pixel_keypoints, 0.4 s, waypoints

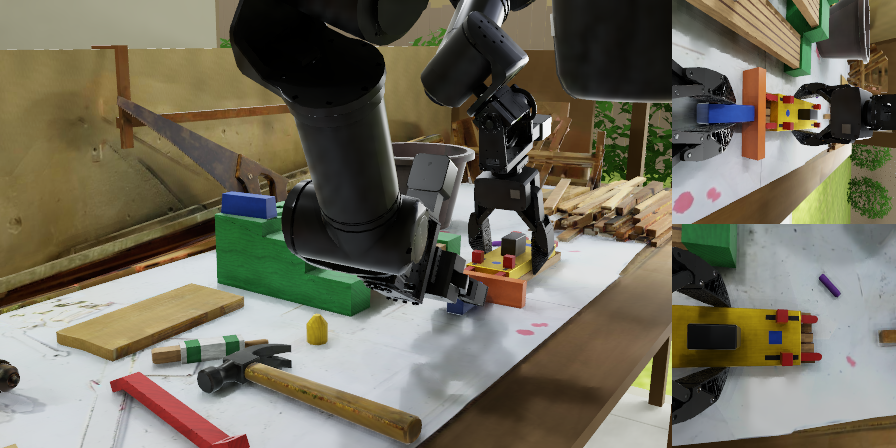R 274 69 1172, 15 89 43, 81 13 -57, 70. L 174 97 1022, 48 28 84, 84 14 -52, 24. Camera 351, 0 -97 -23

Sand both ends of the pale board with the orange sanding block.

R670462500653560496699572503 L579574513622605517603600508
